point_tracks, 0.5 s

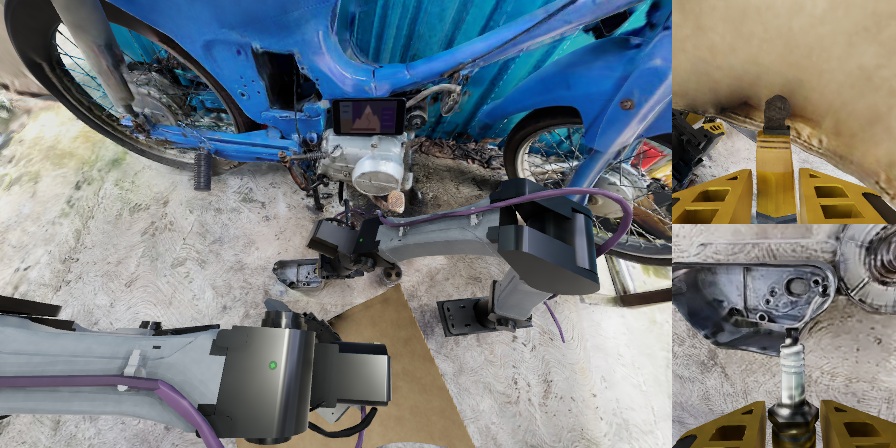R -15 119 679, -33 37 87, 94 5 34, 23. L -48 193 437, 0 27 96, -72 67 -18, 19. Camera 810, 5 -42 -91
0: (347.7, 258.7, 0.575)
1: (322.2, 270.8, 0.672)
2: (338.1, 270.5, 0.686)
10: (295.9, 358.2, 0.321)
11: (297.8, 351.3, 0.433)
12: (315.5, 333.4, 0.440)

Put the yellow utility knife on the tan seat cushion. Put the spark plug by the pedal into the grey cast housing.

0: (318.6, 261.7, 0.596)
1: (303.3, 272.3, 0.699)
2: (310.8, 272.6, 0.705)
10: (320.2, 407.6, 0.301)
11: (320.9, 377.0, 0.417)
12: (331.8, 369.7, 0.419)
